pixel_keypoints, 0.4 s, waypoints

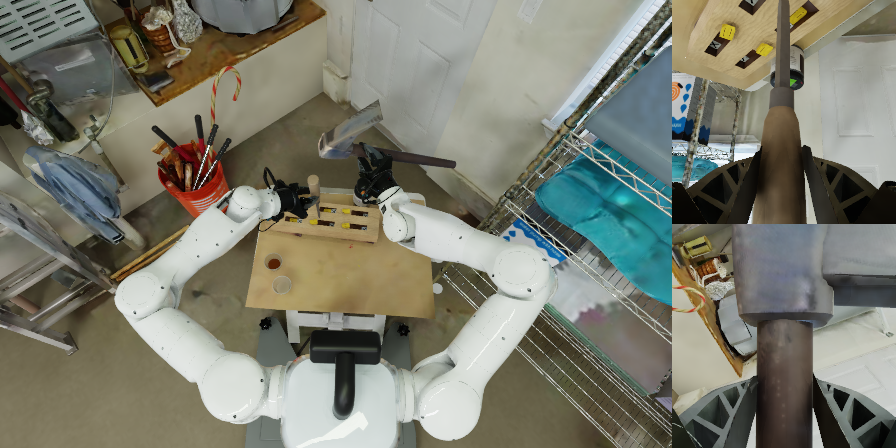R 71 -213 1042, -42 -82 38, 33 -53 -78, 32. L -64 -91 1140, 70 -19 69, -57 -72 39, 30. Camera 1220, 2 -45 -89

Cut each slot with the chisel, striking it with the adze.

R544437500522392488526385512 L470448519496438512500445522
